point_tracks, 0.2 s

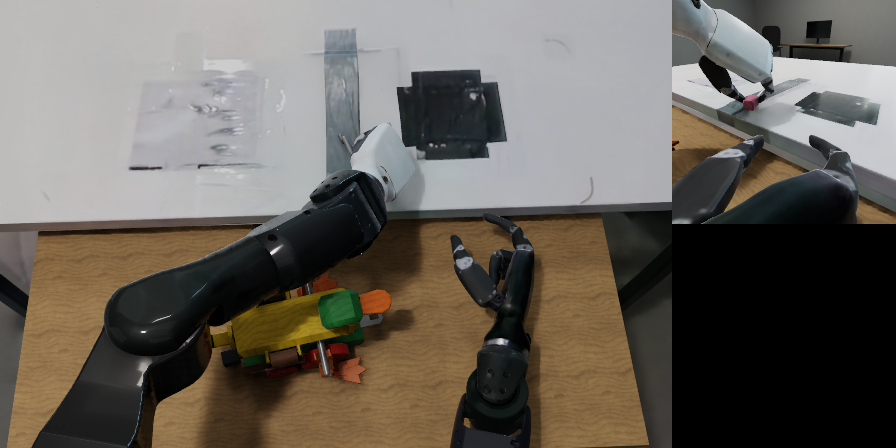R 178 9 956, -58 -67 47, 81 -53 24, 45, tips 0 96 172, 1 158 187, -13 98 116, -31 103 119, -51 105 116. L 39 -61 1005, -18 21 96, 78 -56 27, 23, tips 37 93 173, 37 135 183, 37 94 119, 53 96 115, 70 102 112. Camera 905, 0 -42 -91
0: (536.6, 295.9, 0.901)
1: (452.6, 243.8, 0.949)
2: (490.4, 217.4, 0.964)
3: (0.000, 0.096, 0.172)
4: (0.001, 0.158, 0.187)
5: (-0.013, 0.098, 0.116)
6: (-0.031, 0.103, 0.119)
7: (-0.051, 0.105, 0.116)
10: (385.5, 152.9, 0.890)
11: (376.4, 171.3, 1.011)
12: (352.2, 188.2, 0.999)
13: (0.037, 0.093, 0.173)
14: (0.037, 0.135, 0.183)
15: (0.037, 0.094, 0.119)
16: (0.053, 0.096, 0.115)
17: (0.070, 0.102, 0.112)

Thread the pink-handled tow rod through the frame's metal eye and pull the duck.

0: (536.4, 295.9, 0.901)
1: (453.3, 243.3, 0.949)
2: (489.3, 218.0, 0.964)
4: (0.001, 0.159, 0.187)
10: (386.1, 145.8, 0.883)
11: (370.9, 167.8, 1.002)
12: (359.7, 176.0, 0.997)
17: (0.070, 0.102, 0.111)
